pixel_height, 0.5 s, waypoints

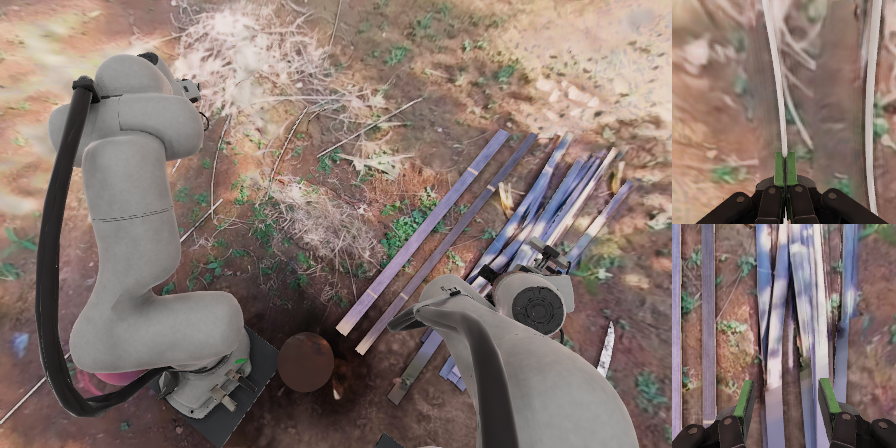R 384 837 209, 29 90 33, 76 0 -65, 57. L -484 1019 761, -5 99 10, 97 7 -21, 4. Camera 1087, 0 92 40, 100 0 0

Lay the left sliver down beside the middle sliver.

R504285250500500500499 L247132109492505497496
